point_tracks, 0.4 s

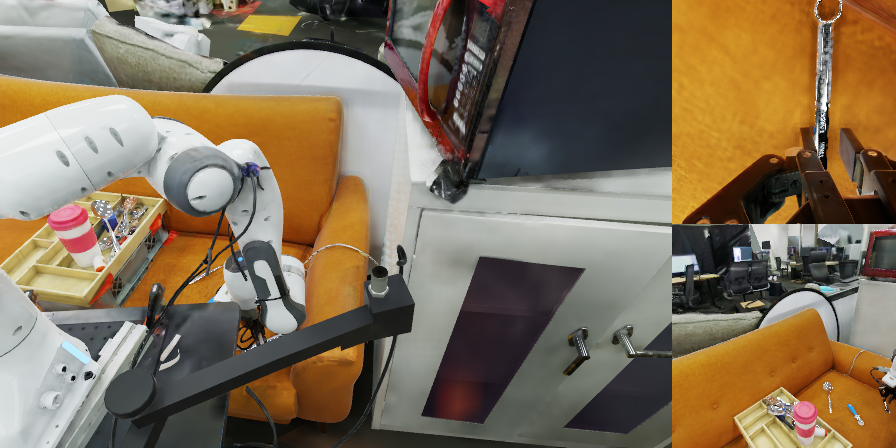R -213 320 1107, -2 71 70, 40 65 -65, 24. Camera 1073, 0 -73 -68
0: (253.7, 315.7, 1.023)
1: (257.0, 333.0, 1.121)
2: (261.3, 346.3, 1.093)

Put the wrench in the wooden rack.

0: (255.3, 318.8, 1.034)
1: (258.4, 335.4, 1.133)
2: (262.9, 348.4, 1.106)
